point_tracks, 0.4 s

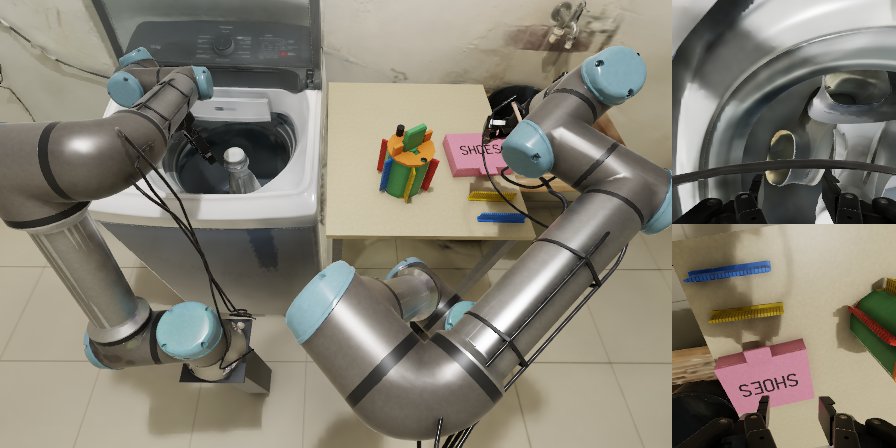R 366 -187 762, -3 4 100, -98 -18 -2, 47. L -387 -200 1039, 39 70 60, -55 -34 76, 55. Camera 1611, 2 -52 -85
0: (531.1, 122.7, 0.642)
1: (513.5, 143.5, 0.762)
2: (484.4, 137.9, 0.761)
10: (183.8, 124.4, 0.967)
11: (206.3, 156.4, 1.067)
12: (212.9, 161.2, 1.011)

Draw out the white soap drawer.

0: (532.6, 157.7, 0.699)
1: (506.4, 173.1, 0.821)
2: (493.2, 154.7, 0.815)
10: (187.0, 75.2, 0.894)
11: (207.7, 110.2, 1.002)
12: (210.4, 118.4, 0.970)
